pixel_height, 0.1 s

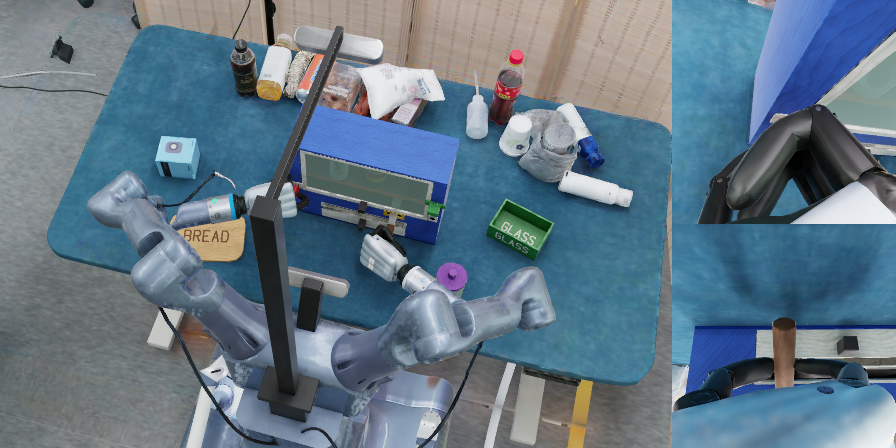R 115 1731 933, 20 63 75, -96 -1 27, 16, tips -1 96 113, -14 113 143, -20 78 90, -37 80 83, -54 81 72. L -94 1671 1020, 40 71 58, 92 -30 -26, 16, tips -1 97 117, 18 112 147, 19 79 82, 36 83 73, 54 83 67. Camera 1787, 0 87 49, 100 0 0

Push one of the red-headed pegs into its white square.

R387241056500500500484t500500500i500499500 L295193116500500500484t500500500i500500500
